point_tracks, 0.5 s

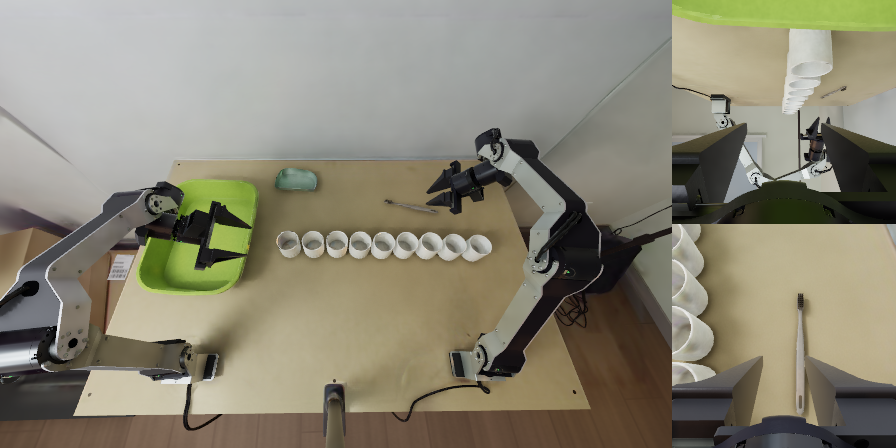R 280 -79 712, -54 28 79, 22 -87 45, 40. L -224 41 587, 86 22 45, -1 -89 45, 71. Camera 702, 1 -46 -89
0: (469.9, 180.2, 0.617)
1: (429.8, 205.7, 0.699)
2: (430.6, 189.3, 0.726)
10: (188.4, 230.4, 0.533)
11: (247.3, 224.1, 0.608)
12: (241.3, 258.4, 0.566)

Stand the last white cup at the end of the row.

0: (470.8, 179.1, 0.613)
1: (430.4, 204.8, 0.696)
2: (431.4, 188.2, 0.723)
10: (188.4, 230.4, 0.533)
11: (247.3, 224.0, 0.608)
12: (241.3, 258.4, 0.566)
